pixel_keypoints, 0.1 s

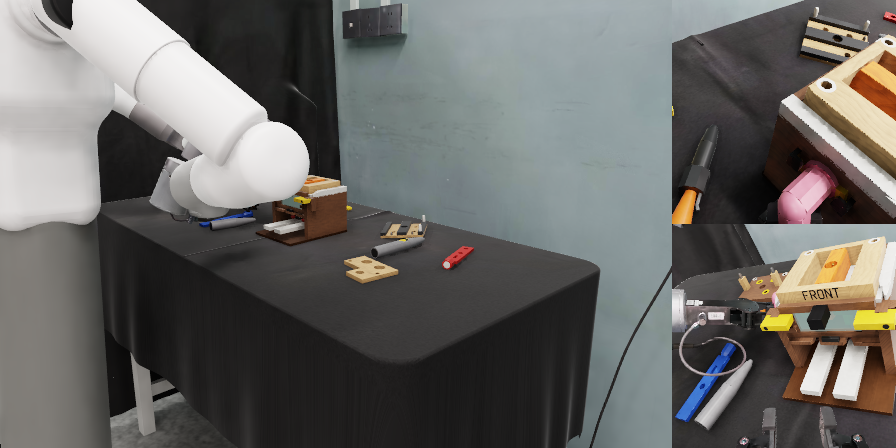R -187 -52 1146, 29 3 96, 86 42 -28, 30. L -125 -55 1380, 85 53 2, -2 6 -100, 20. Camera 360, -1 -97 -26

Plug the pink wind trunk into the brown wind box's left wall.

R381456500399454501421471499 L407435500450468510451467495
